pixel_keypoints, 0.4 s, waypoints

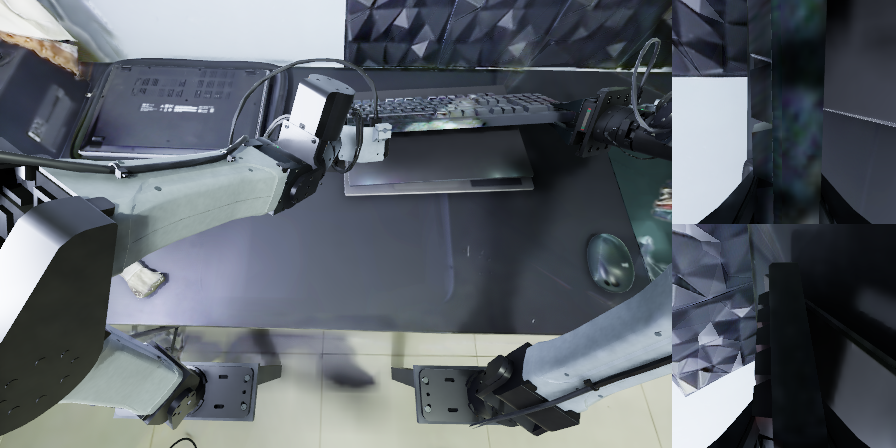R 400 -200 578, -34 -48 81, 3 85 52, 26. L -2 -173 564, 20 -52 83, 4 85 52, 26. Camera 571, 0 -39 -92

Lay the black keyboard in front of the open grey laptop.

R798354479727322496723340473 L479385488497362479497345502
